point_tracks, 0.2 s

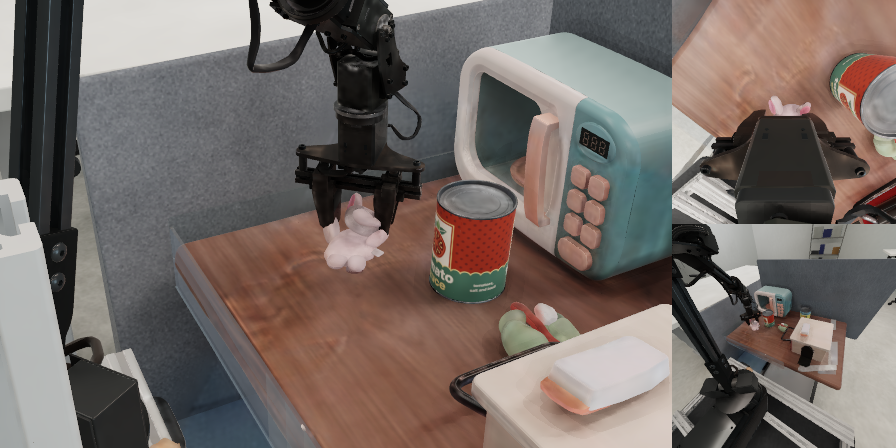R 17 -6 710, 0 85 53, 96 15 -23, 36. Camera 423, 0 -86 -51
0: (359.6, 75.0, 0.646)
1: (323.7, 211.3, 0.717)
2: (392.1, 221.5, 0.704)

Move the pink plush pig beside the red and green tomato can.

0: (351.3, 64.9, 0.680)
1: (338.2, 200.3, 0.744)
2: (361.8, 202.9, 0.741)
